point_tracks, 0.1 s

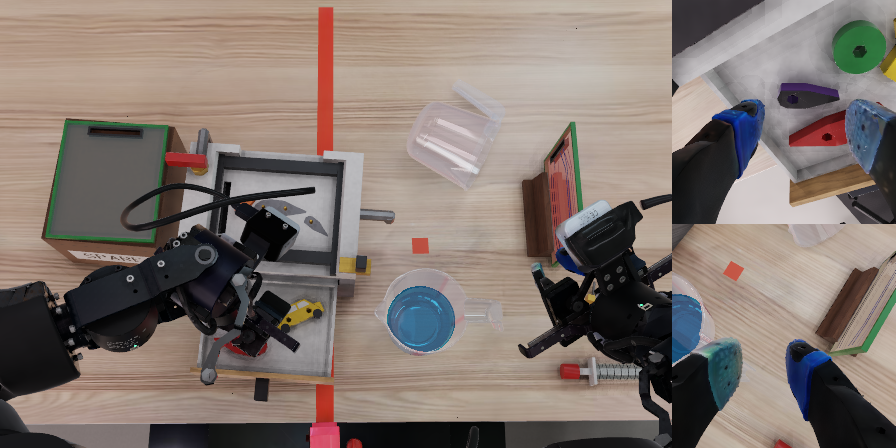R 202 38 727, -32 -33 89, 86 -49 13, 22. L -105 95 813, 0 29 96, 83 54 -16, 41. Camera 896, 0 -29 -96
0: (633.0, 320.0, 0.620)
1: (530.7, 275.3, 0.724)
2: (567.1, 253.3, 0.730)
10: (221.1, 290.9, 0.698)
11: (260.6, 330.0, 0.808)
12: (214.1, 297.8, 0.817)

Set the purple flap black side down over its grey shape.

0: (633.0, 320.1, 0.620)
1: (530.5, 275.4, 0.724)
2: (567.3, 253.1, 0.730)
10: (222.2, 293.1, 0.703)
11: (262.2, 332.4, 0.813)
12: (215.2, 300.2, 0.823)
